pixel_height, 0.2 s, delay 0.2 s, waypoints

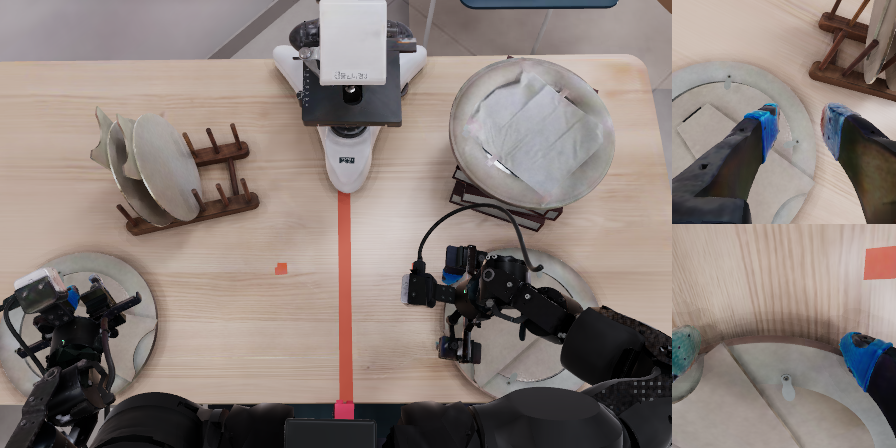R 154 976 210, -23 97 3, 12 0 99, 92. L -347 845 218, -26 58 77, 90 -15 41, 26. Camera 998, -1 94 34, 100 1 0

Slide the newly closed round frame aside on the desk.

R483318018500501495501 L084287152500501501499
